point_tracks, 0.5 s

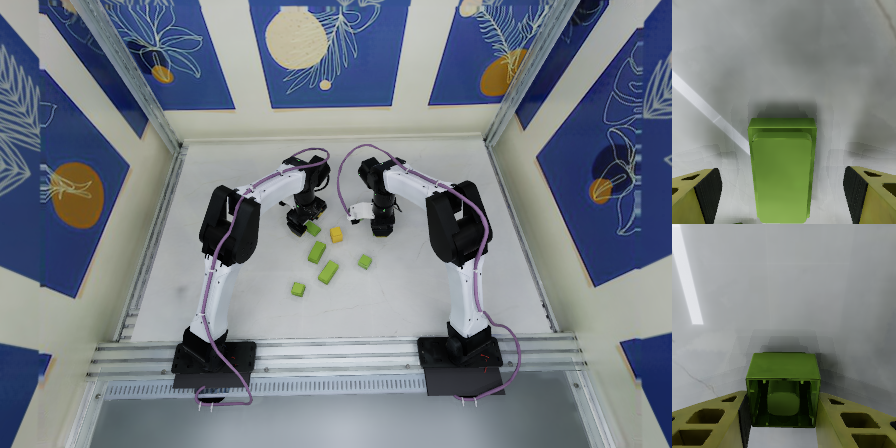R 137 13 952, 5 55 83, 0 -83 55, 31. L -85 2 967, 1 53 85, 60 -68 41, 63. Camera 851, -1 -51 -86
0: (383.4, 204.8, 0.852)
1: (381.1, 235.4, 0.938)
2: (379.8, 221.5, 0.966)
10: (305.3, 202.0, 0.864)
11: (317.3, 215.6, 0.984)
12: (300.2, 233.8, 0.949)

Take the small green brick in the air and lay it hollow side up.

0: (382.4, 203.2, 0.853)
1: (379.2, 231.5, 0.945)
2: (378.3, 220.1, 0.966)
10: (305.6, 203.1, 0.867)
11: (317.8, 216.5, 0.987)
12: (300.4, 234.4, 0.953)
